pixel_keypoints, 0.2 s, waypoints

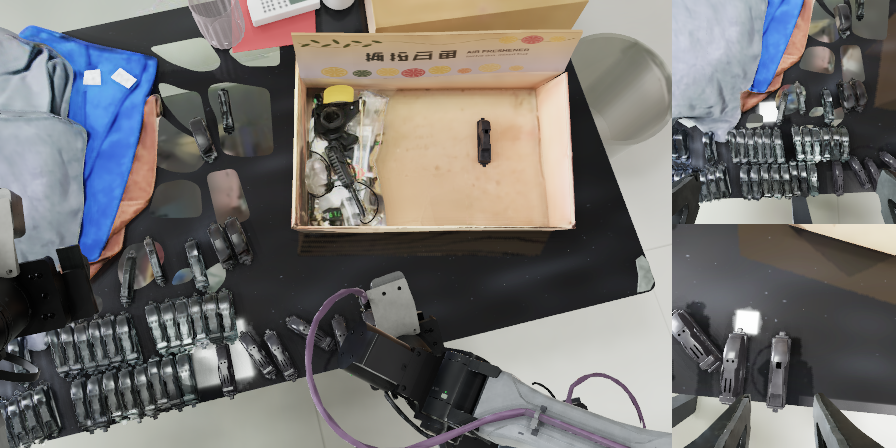R 68 144 879, -18 -20 96, 94 -31 12, 32. L -303 53 651, -9 -21 97, 98 -21 5, 90. Camera 1005, 0 -27 -96

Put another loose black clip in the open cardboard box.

R565745541529694538567679535 L151641500
